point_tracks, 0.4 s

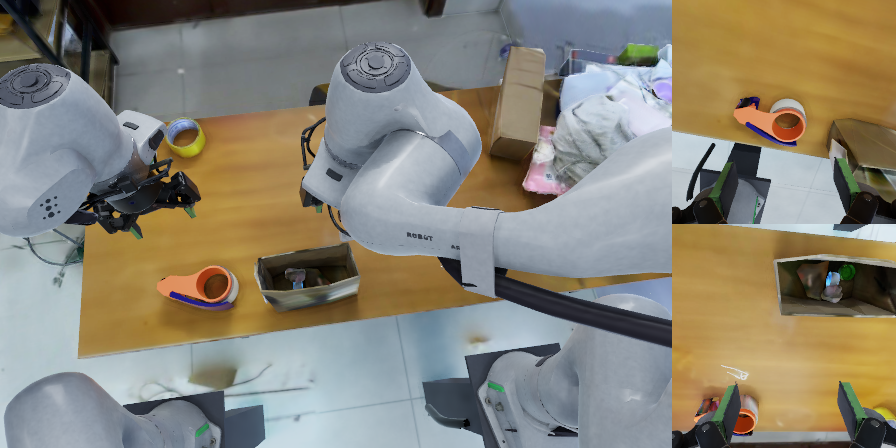R 14 -37 745, -7 35 93, -97 21 -15, 87. L -292 -3 746, 3 39 92, 92 -37 13, 88. Camera 956, 0 -33 -94
0: (351.5, 169.8, 0.632)
1: (374.1, 196.3, 0.753)
2: (313.8, 208.7, 0.737)
10: (134.4, 189.6, 0.636)
11: (196.4, 210.7, 0.753)
12: (135.6, 233.7, 0.739)

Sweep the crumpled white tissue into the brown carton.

0: (352.7, 168.1, 0.635)
1: (377.4, 193.8, 0.754)
2: (317.3, 207.4, 0.741)
10: (134.4, 189.7, 0.636)
11: (196.2, 210.7, 0.753)
12: (135.6, 233.6, 0.739)
